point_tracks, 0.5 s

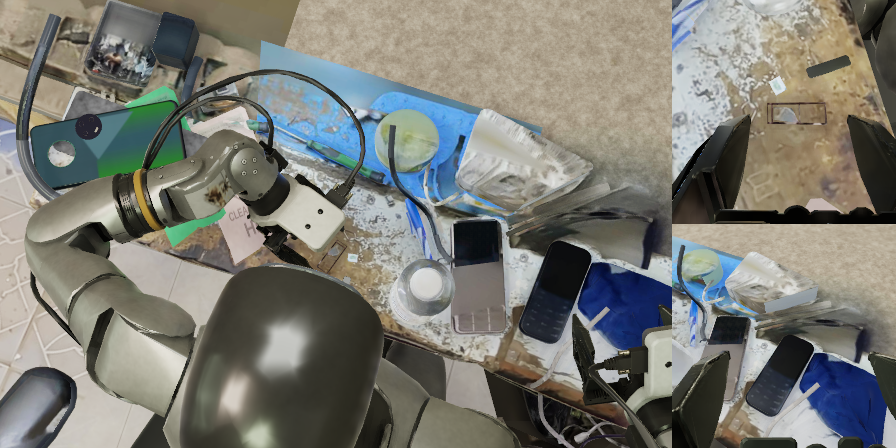R 277 94 811, -11 -69 71, 99 -11 4, 82. L -16 24 962, 51 52 68, -59 79 -16, 54. Camera 983, 0 -19 -98
0: (670.0, 427.6, 0.726)
1: (570.0, 326.7, 0.809)
2: (672.7, 314.5, 0.813)
10: (262.0, 187.9, 0.880)
11: (302.9, 270.7, 0.956)
12: (340.9, 219.7, 0.968)

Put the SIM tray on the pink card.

10: (265.6, 194.2, 0.892)
11: (305.8, 275.4, 0.968)
12: (342.7, 225.4, 0.980)
